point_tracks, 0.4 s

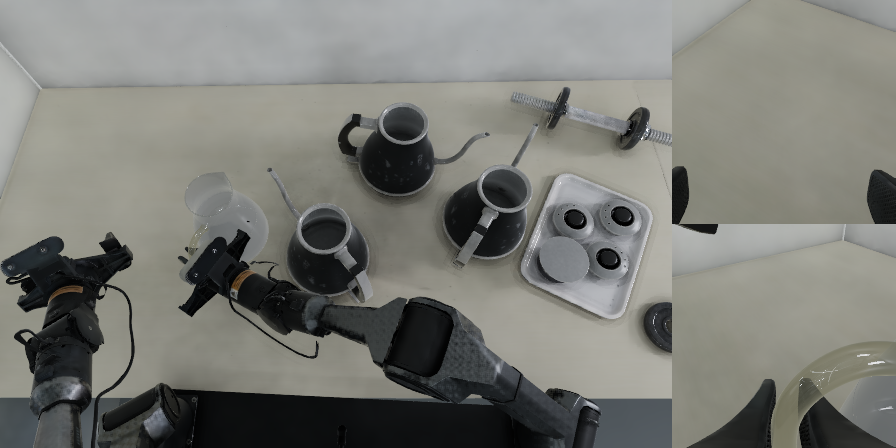R -260 59 816, -80 -30 51, 52 -78 36, 13. L -413 50 744, -37 -43 82, 88 -45 16, 98. Camera 869, -3 -40 -92
0: (236.3, 282.1, 0.755)
1: (183.5, 264.7, 0.810)
2: (195.3, 249.8, 0.822)
10: (73.9, 296.4, 0.645)
11: (115.8, 238.4, 0.753)
12: (45.4, 272.3, 0.734)

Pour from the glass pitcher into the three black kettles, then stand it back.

0: (232.1, 277.1, 0.728)
1: (179.6, 255.8, 0.784)
2: (186.8, 246.3, 0.791)
10: (73.8, 296.4, 0.645)
11: (116.0, 238.2, 0.753)
12: (45.1, 272.3, 0.734)
